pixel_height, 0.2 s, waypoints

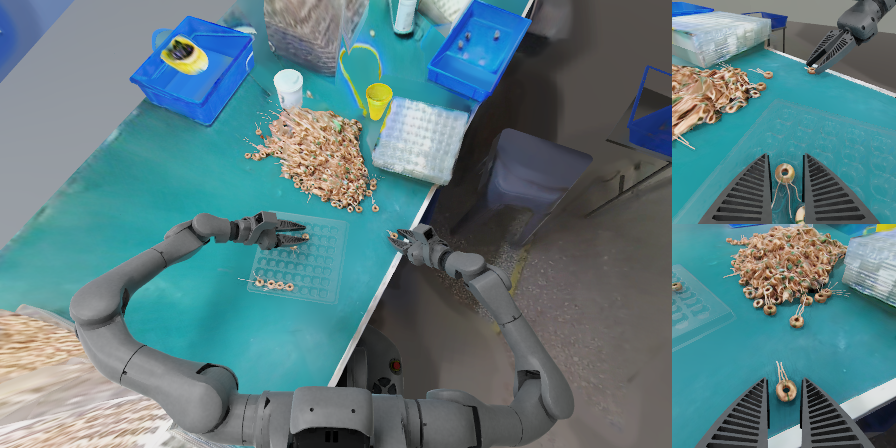R 218 1121 479, -46 67 58, 79 0 62, 36. L -97 1105 477, 78 59 21, 27 -1 -96, 37. Camera 1143, 1 91 42, 100 -1 0

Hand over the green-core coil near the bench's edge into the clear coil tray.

R396236021500500500499 L303233045501500500501
